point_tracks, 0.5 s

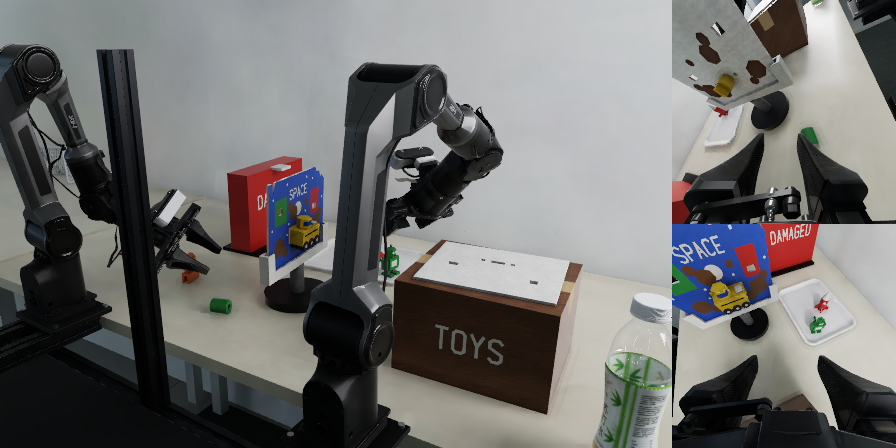R 123 1 1020, -42 52 75, 80 -17 57, 82. L -238 63 1056, 86 50 12, -35 75 -56, 44. Camera 491, 0 -95 -31
0: (441.7, 186.7, 0.931)
1: (382.9, 229.6, 0.991)
2: (424.6, 219.8, 1.050)
10: (150.0, 225.9, 1.041)
11: (199.7, 271.5, 1.038)
12: (216.2, 244.6, 1.074)

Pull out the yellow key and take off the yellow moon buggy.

0: (406.1, 185.1, 0.926)
1: (345.0, 229.7, 0.969)
2: (382.6, 218.5, 1.041)
10: (150.9, 217.1, 1.038)
11: (205.4, 258.3, 1.043)
12: (219.4, 227.5, 1.066)
